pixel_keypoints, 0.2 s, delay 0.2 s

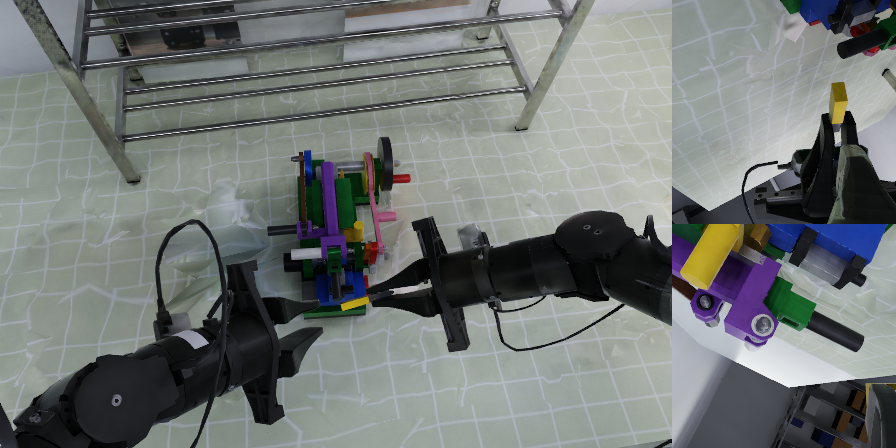R 52 80 572, -85 26 47, 28 96 -3, 7. L -31 96 512, 58 -13 80, -17 -98 -3, 23. Camera 676, 0 -48 -88

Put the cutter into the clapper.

R648574492539595488544621488 L395701542476615538487669531
